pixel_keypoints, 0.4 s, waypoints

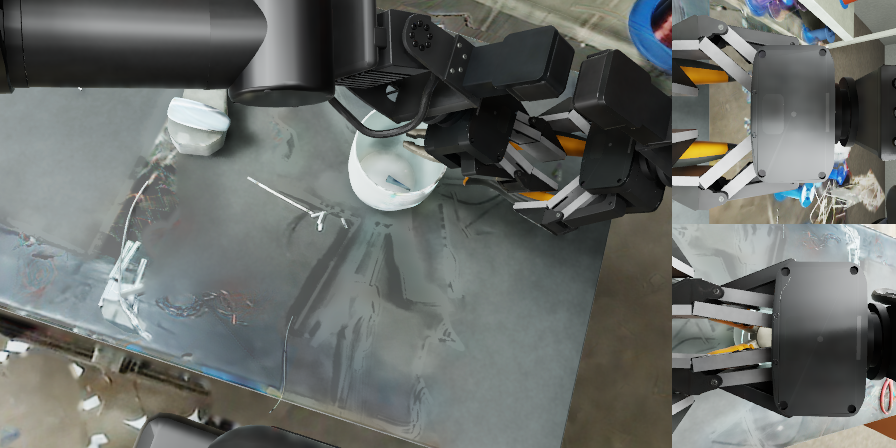R 186 -52 752, -62 3 79, 29 -92 26, 83. L 192 -53 744, 75 40 53, -30 92 -27, 26. Camera 860, 8 -26 -96

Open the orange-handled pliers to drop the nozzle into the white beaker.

R817396492692457501706373486 L618320494698449493710375495
